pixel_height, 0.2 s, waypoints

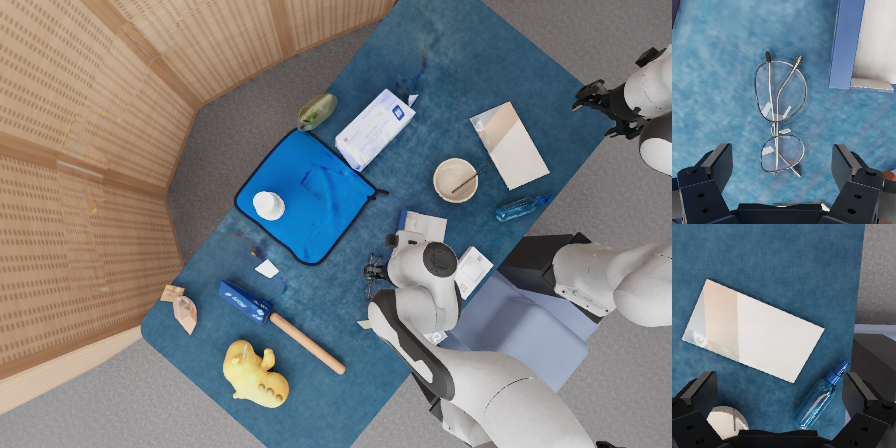R 577 881 281, 0 100 0, 77 0 -64, 85. L 131 1072 -80, -21 96 -17, 97 18 -15, 66. Camera 1167, 0 100 5, 100 0 0

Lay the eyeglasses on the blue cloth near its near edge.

R593120287500500500501 L383277090501499500501
